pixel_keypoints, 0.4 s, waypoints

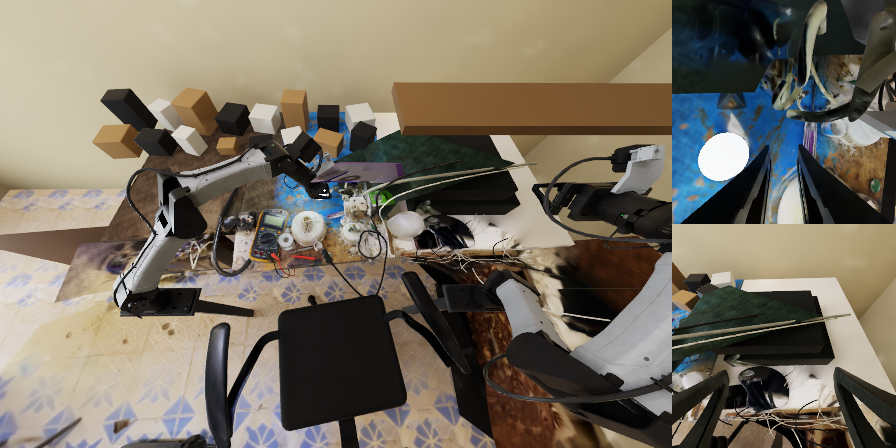R 492 -78 428, -2 -51 86, 100 -2 2, 98. L -32 -109 704, 56 32 76, 42 68 -60, 27. Camera 657, 1 -45 -89

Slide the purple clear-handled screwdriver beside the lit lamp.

R797485500 L474444508499479489493465506
